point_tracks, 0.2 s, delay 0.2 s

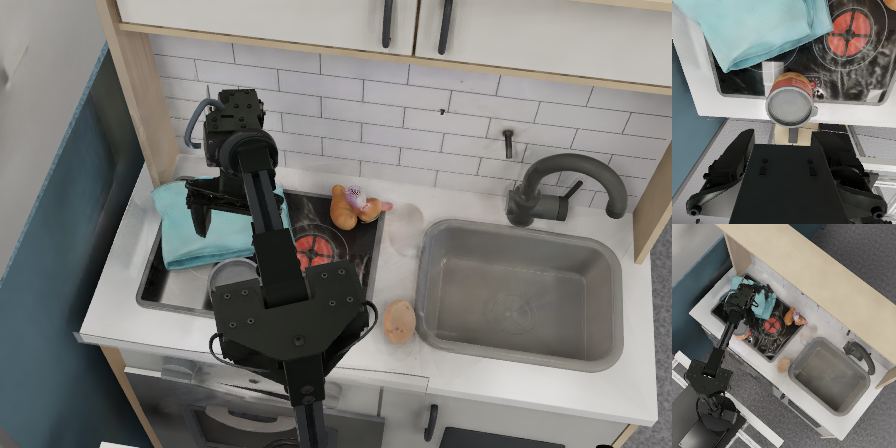R -110 4 882, -12 70 71, 99 17 -1, 49. Camera 951, 0 -55 -84
0: (235.3, 140.2, 0.797)
1: (199.5, 222.1, 0.882)
2: (263.8, 233.3, 0.882)

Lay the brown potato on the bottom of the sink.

0: (282.0, 166.5, 0.805)
1: (245.8, 242.1, 0.894)
2: (309.7, 250.5, 0.894)
